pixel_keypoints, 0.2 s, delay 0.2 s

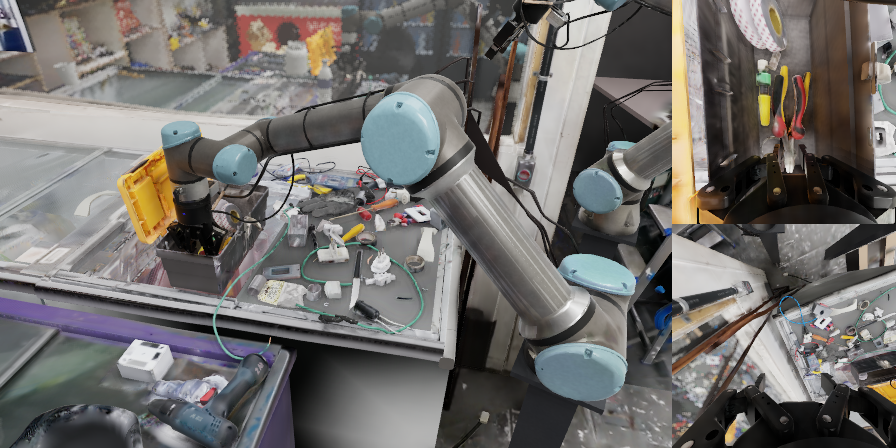R 412 -443 1248, -42 59 69, -56 43 -71, 88. L -305 84 1093, 0 85 52, 97 14 -22, 35. Camera 708, 0 -85 -53

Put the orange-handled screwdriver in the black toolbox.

L358418449379496451353490453
